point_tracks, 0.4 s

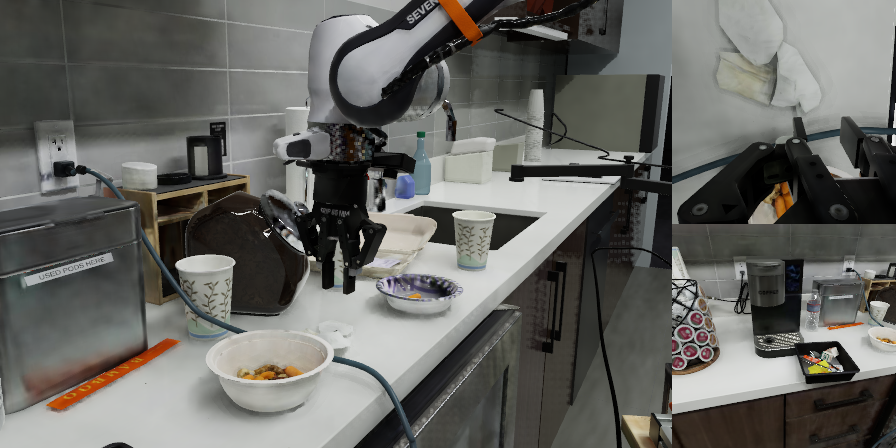R 3 80 851, -2 98 21, 81 14 -57, 32. Camera 372, 0 -98 -21
0: (340.0, 196.1, 0.826)
1: (323.4, 278.4, 0.866)
2: (354.1, 285.7, 0.836)

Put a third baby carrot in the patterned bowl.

0: (305.8, 205.0, 0.765)
1: (290.0, 294.2, 0.803)
2: (324.4, 300.7, 0.778)
